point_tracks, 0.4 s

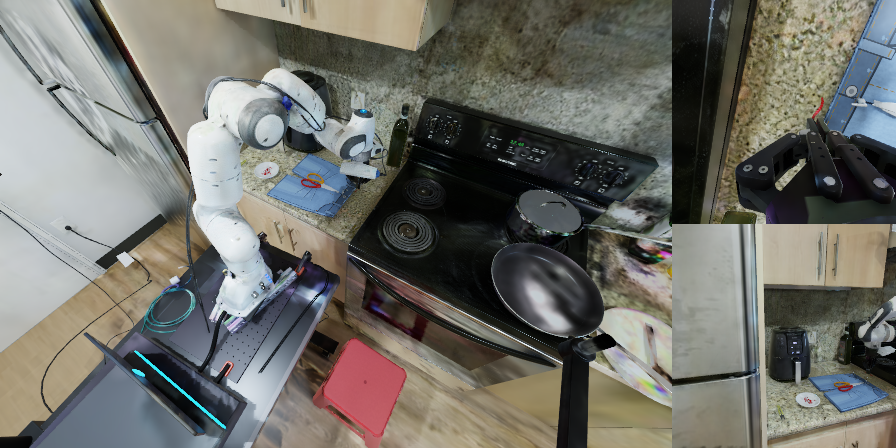R 99 -169 1154, 2 59 81, -96 -20 17, 7. Camera 881, -1 -61 -80
0: (359.8, 164.7, 1.058)
1: (361.3, 186.3, 1.152)
2: (355.4, 185.2, 1.157)

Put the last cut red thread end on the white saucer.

0: (360.0, 161.3, 1.042)
1: (360.4, 183.7, 1.136)
2: (355.9, 182.8, 1.140)
